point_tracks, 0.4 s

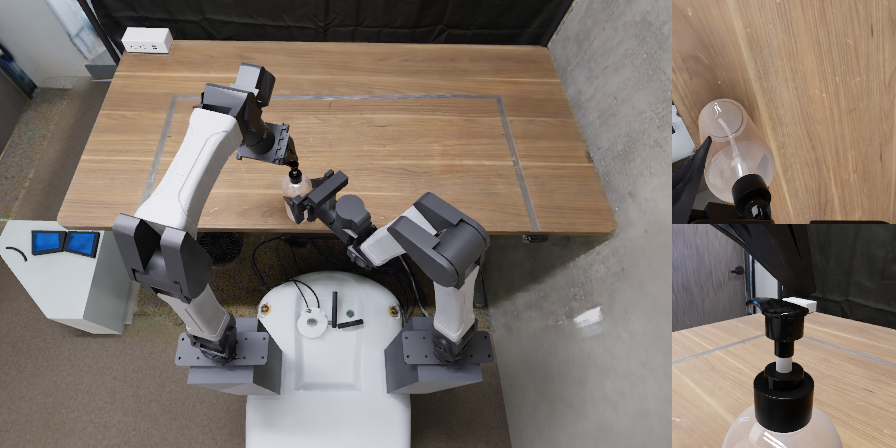R -93 -78 903, -70 -63 32, 71 -62 34, 65. L -90 -141 795, 14 11 98, 23 -97 8, 0. Camera 868, 2 -46 -89
0: (332.1, 223.1, 0.865)
1: (284.4, 202.3, 0.889)
2: (310.4, 181.8, 0.918)
10: (277.6, 139.1, 0.677)
11: (295.3, 153.6, 0.796)
12: (293.1, 162.5, 0.794)

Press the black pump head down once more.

0: (332.1, 223.1, 0.865)
1: (290.8, 197.3, 0.896)
2: (304.3, 186.7, 0.911)
10: (279.8, 153.1, 0.712)
11: (292.8, 173.5, 0.830)
12: (290.4, 181.6, 0.825)
